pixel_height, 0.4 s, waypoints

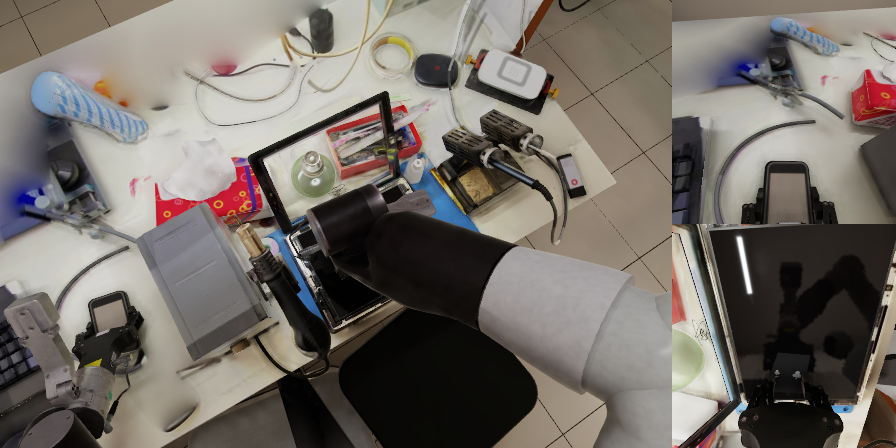R 21 731 123, -2 100 0, 42 1 -91, 36. L -348 741 12, -24 77 60, 93 0 37, 61. Camera 756, 3 97 24, 100 -3 0

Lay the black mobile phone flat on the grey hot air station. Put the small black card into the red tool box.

R336255037500500500484 L110323021500500500484
